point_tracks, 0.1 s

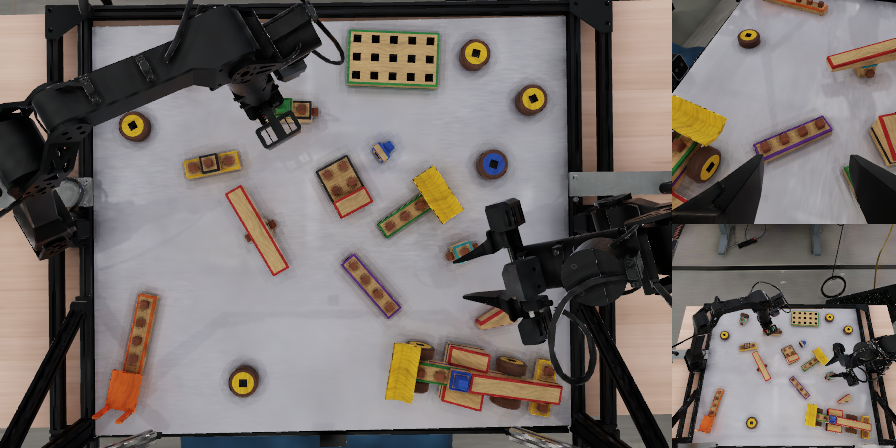R 177 73 652, -76 22 61, -27 -96 1, 45. L -121 -197 775, 0 0 100, -50 -86 0, 0. Camera 858, 0 0 -100
0: (559.5, 263.0, 0.578)
1: (473.6, 300.9, 0.652)
2: (460.5, 254.7, 0.652)
10: (247.3, 78.9, 0.655)
11: (258.0, 96.0, 0.775)
12: (264.2, 106.7, 0.775)

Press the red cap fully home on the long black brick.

0: (559.5, 263.0, 0.578)
1: (473.6, 301.0, 0.652)
2: (460.5, 254.6, 0.652)
10: (248.4, 80.4, 0.662)
11: (258.7, 97.1, 0.782)
12: (264.9, 107.7, 0.782)
